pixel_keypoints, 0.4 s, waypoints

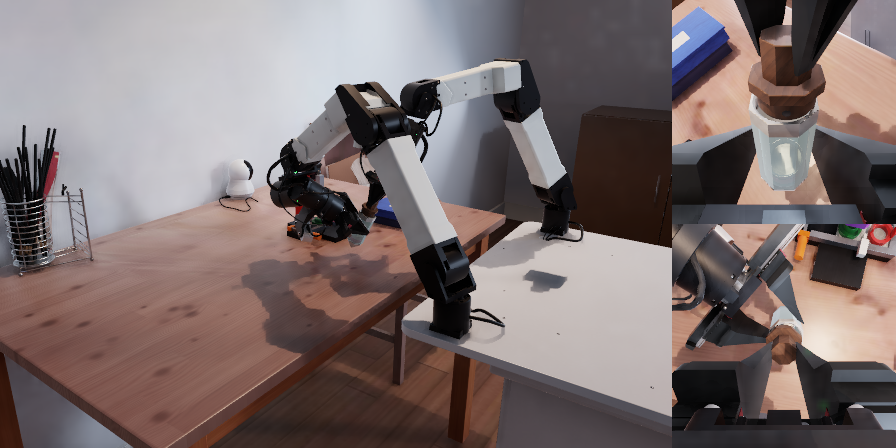R 83 -51 1254, -38 79 48, 46 -29 84, 22. L 59 5 1290, 71 43 55, 25 58 -77, 37. Camera 502, 1 -94 -33

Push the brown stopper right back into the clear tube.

R558403506534474513538471498 L488467500528507511525499489
